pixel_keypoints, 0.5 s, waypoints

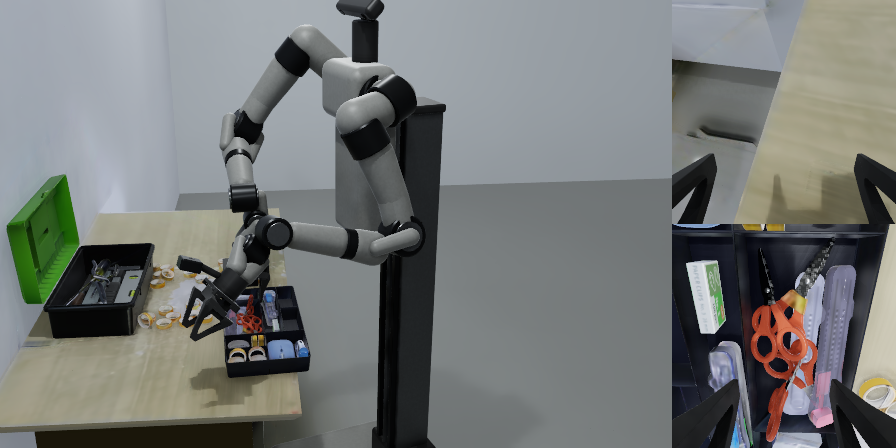R -204 171 1734, 1 95 33, -98 7 -16, 57. L -277 200 1450, -64 75 -13, -36 -15 92, 89. Base. Camera 836, 0 -94 -34

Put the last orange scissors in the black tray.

R408506525433574527387580524 L398584500352643500363667500 B500500500
